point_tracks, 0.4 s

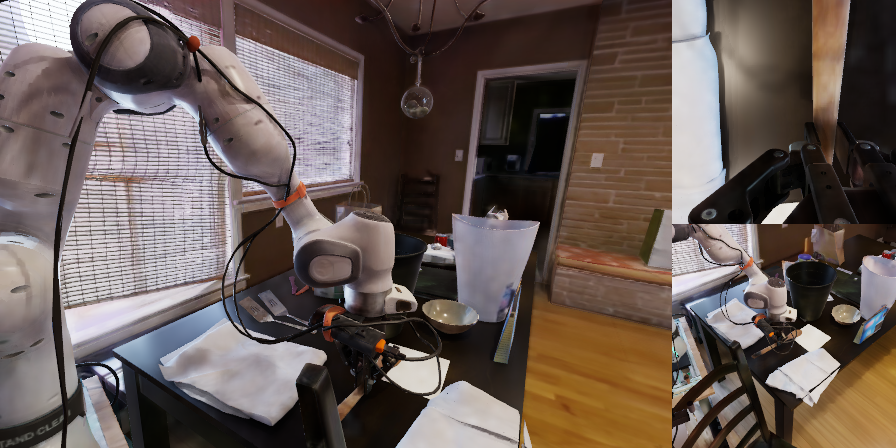R 54 319 654, -2 97 24, -80 -16 58, 18. Camera 538, 2 -98 -22
0: (366.0, 330.0, 0.626)
1: (371.5, 388.2, 0.643)
2: (355.2, 379.7, 0.665)

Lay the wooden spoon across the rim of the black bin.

0: (360.5, 327.7, 0.622)
1: (362.3, 385.1, 0.642)
2: (353.9, 380.7, 0.653)
